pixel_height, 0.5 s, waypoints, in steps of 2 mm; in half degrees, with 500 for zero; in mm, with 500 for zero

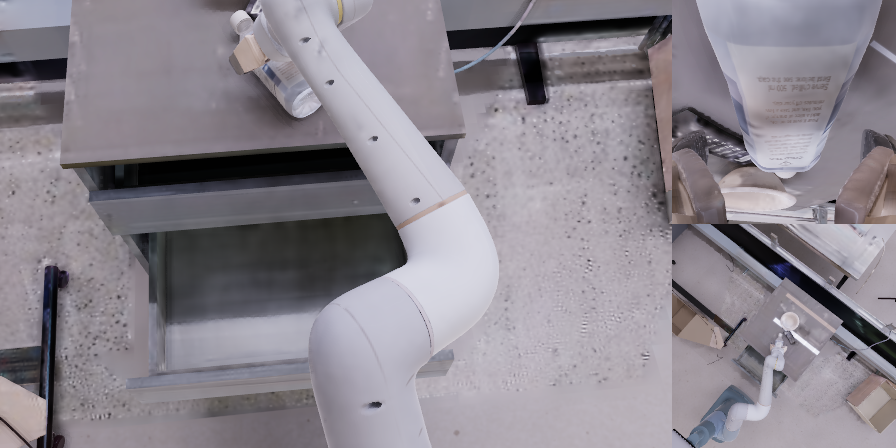R -101 868 686, -29 87 41, -81 0 -58, 108. Camera 1708, 0 91 41, 100 0 0

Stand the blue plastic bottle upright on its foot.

R264048410500500500499
